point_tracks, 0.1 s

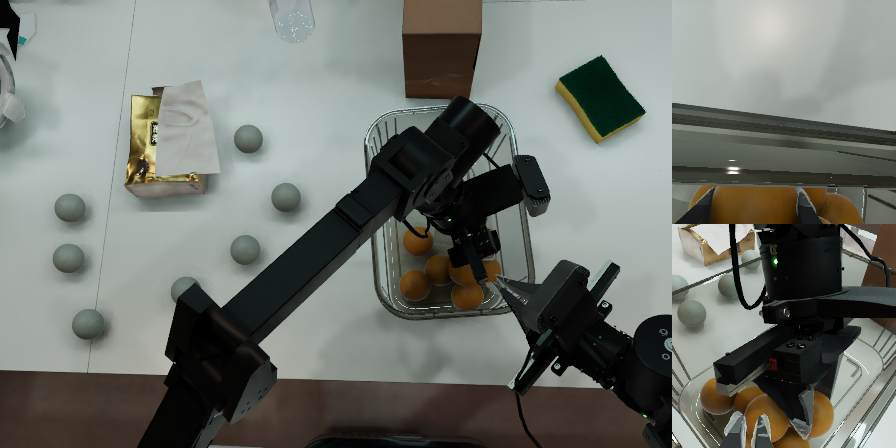R 186 70 703, -66 -49 57, 66 -74 12, 6. L 182 21 795, 54 39 75, 15 83 -54, 33. Camera 845, -8 -26 -96
0: (603.8, 354.4, 0.635)
1: (498.4, 296.8, 0.701)
2: (513.1, 279.0, 0.704)
10: (443.0, 200.4, 0.705)
11: (488.7, 259.1, 0.781)
12: (477.2, 223.1, 0.809)

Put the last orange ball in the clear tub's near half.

0: (602.4, 358.5, 0.645)
1: (500.1, 303.5, 0.718)
2: (514.7, 286.5, 0.722)
10: (444.4, 201.1, 0.705)
11: (491.6, 264.7, 0.777)
12: (477.8, 219.5, 0.812)
